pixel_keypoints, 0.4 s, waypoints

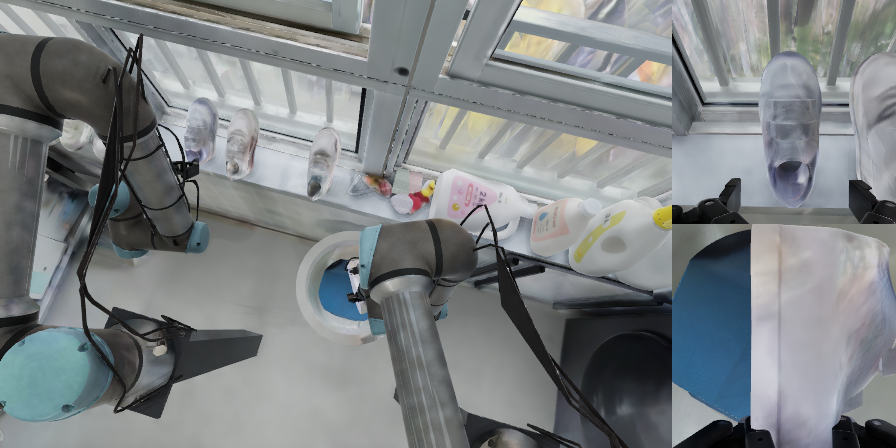R 103 267 1337, -4 39 92, 97 -20 12, 42. L -437 -189 1061, 16 -44 88, 97 25 -5, 87. Camera 1097, 0 -27 -96

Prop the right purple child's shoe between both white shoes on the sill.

R528593466518602471523596471 L324421500
